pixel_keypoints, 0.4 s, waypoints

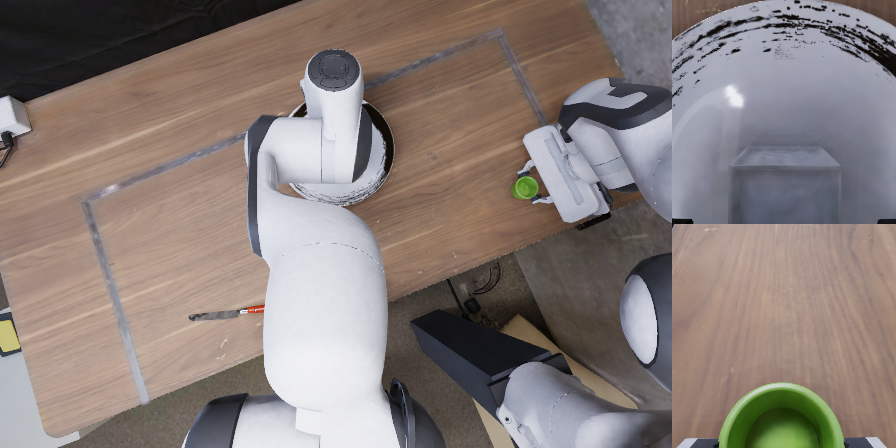R 421 -83 800, -46 31 84, -39 -91 12, 48. L -3 -169 768, 0 13 99, -39 -91 12, 76. Camera 817, 0 -12 -99

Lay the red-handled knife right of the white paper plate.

R750406500699462500687424500 L487385466481380473499449471
